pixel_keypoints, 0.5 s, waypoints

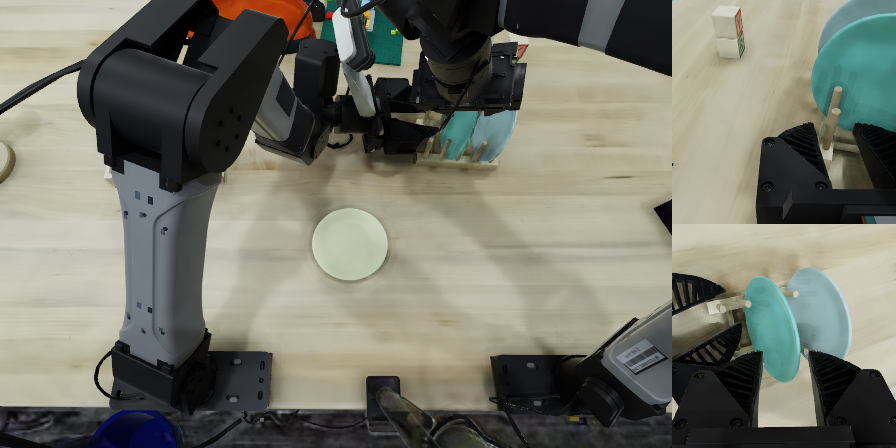R 183 -163 497, 40 -1 92, 91 11 -40, 40. L 150 -175 588, 97 -6 24, 14 92 -36, 37. Camera 530, -1 -36 -93

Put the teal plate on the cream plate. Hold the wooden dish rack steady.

R626283517613334511655331514 L522338502595358504587320503
